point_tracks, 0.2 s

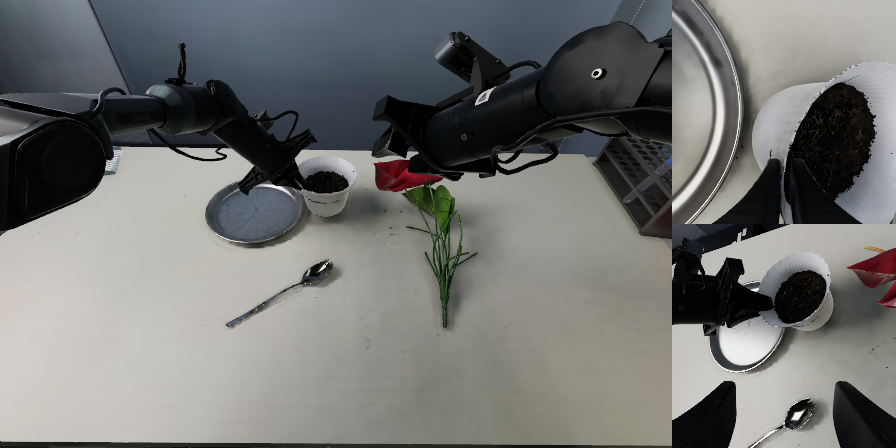R 80 -87 419, -46 4 89, 85 30 43, 50. L -72 -82 643, 48 39 79, 81 -55 -22, 5. Camera 487, 2 -70 -71
0: (480.1, 126.6, 0.313)
1: (377.5, 143.6, 0.404)
2: (420.3, 165.5, 0.434)
10: (257.6, 146.3, 0.548)
11: (304.0, 178.0, 0.640)
12: (293.8, 185.5, 0.646)

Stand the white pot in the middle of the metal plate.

0: (405.0, 118.4, 0.375)
1: (328.8, 144.7, 0.462)
2: (365.4, 164.3, 0.490)
10: (218.7, 129.7, 0.521)
11: (272.3, 163.9, 0.614)
12: (264.2, 170.3, 0.619)
